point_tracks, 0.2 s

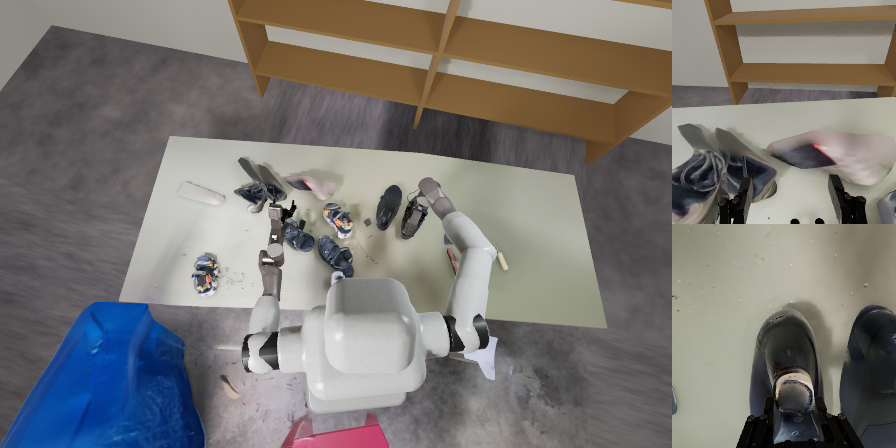R 340 -25 1437, 0 35 94, -89 -43 17, 36. L -219 -90 1360, 6 -80 59, 100 7 0, 70. Camera 1435, -2 -35 -94
0: (418.9, 207.6, 1.324)
1: (418.4, 221.1, 1.432)
2: (406.7, 215.6, 1.441)
10: (279.2, 225.5, 1.289)
11: (294.5, 203.3, 1.360)
12: (273.1, 201.7, 1.360)

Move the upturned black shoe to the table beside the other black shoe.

0: (419.2, 205.3, 1.339)
1: (415.1, 217.0, 1.450)
2: (410.9, 215.0, 1.453)
